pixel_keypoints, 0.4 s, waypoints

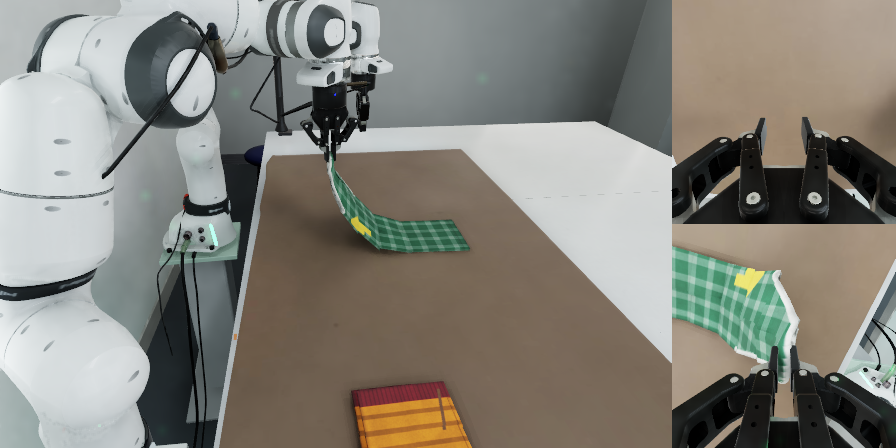R -14 -158 984, 0 87 49, -94 16 -29, 12. L 81 -309 1348, 0 87 49, 5 49 -87, 41. Camera 595, 0 -87 -49

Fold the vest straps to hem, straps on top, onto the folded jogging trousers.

R494313486498393485489394489 L527296500527358503525351497
